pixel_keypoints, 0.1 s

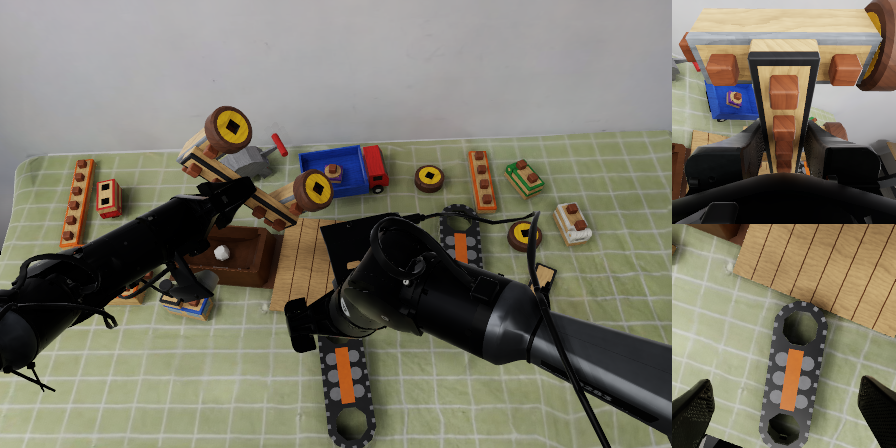R 7 114 584, -17 34 92, 95 -19 25, 89. L -122 -39 612, 62 -46 63, 62 -21 -76, 31. Camera 711, -5 -54 -84

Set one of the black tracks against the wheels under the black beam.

R514655553458693552546666535 L320522497410446506396458489
